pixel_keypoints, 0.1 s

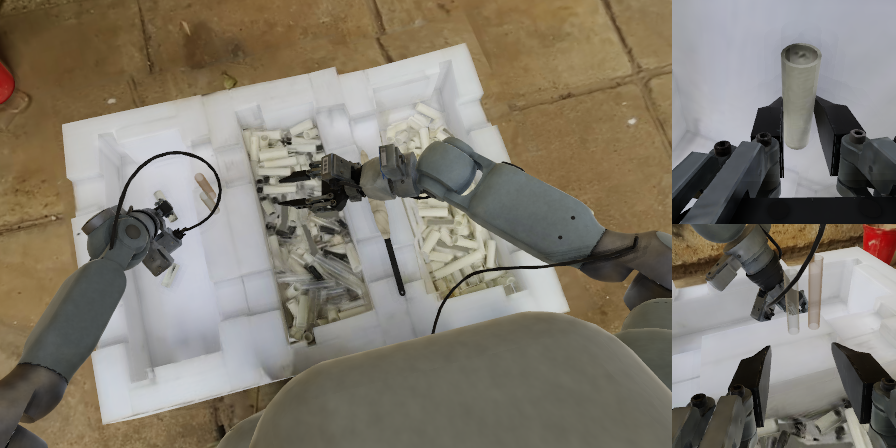R -95 -58 943, -93 10 36, 0 -96 28, 42. L -383 -37 1160, -5 -24 97, -80 59 11, 19. Camera 1185, 0 -27 -96

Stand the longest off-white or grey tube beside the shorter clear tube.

R544432497484476506483425507 L315495498327480498334473499
